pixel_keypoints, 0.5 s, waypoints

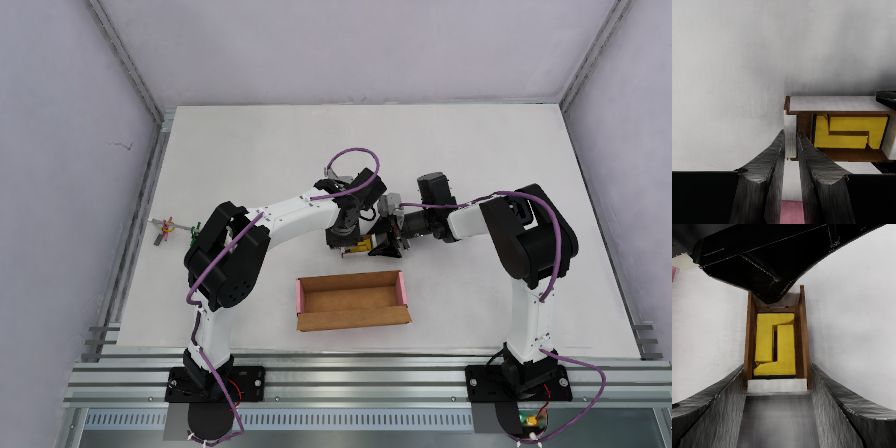R 82 45 1042, -94 24 25, -9 -86 50, 45. L 14 47 1033, -2 16 99, 99 -10 4, 8. Camera 946, -4 -50 -87

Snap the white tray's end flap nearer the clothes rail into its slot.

R585510500536545502533513498 L508520503515528503497531502
